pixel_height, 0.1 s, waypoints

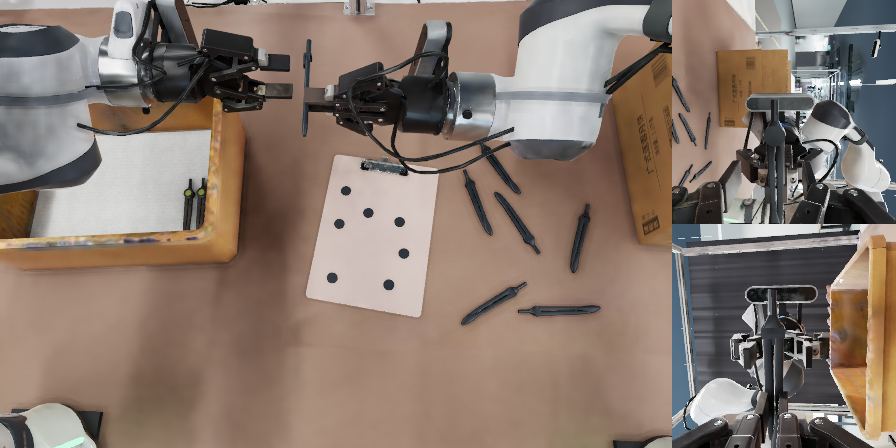R -57 497 346, -100 -9 3, -9 100 0, 12. L -96 494 380, 100 9 -2, 9 -100 0, 55. Camera 853, -5 94 33, 100 6 0

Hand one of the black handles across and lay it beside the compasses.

R314100355499500498488 L302078357500500501501
